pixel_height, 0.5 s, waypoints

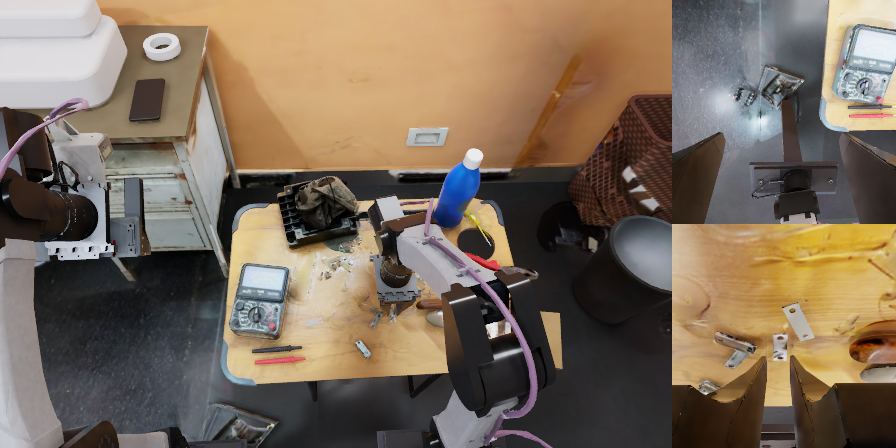R 119 823 274, 1 100 0, 100 -1 7, 17. L -311 544 270, 0 89 46, 100 -3 4, 87. Camera 847, 1 87 49, 100 -1 0

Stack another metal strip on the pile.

R392310012500500500499 L114246304
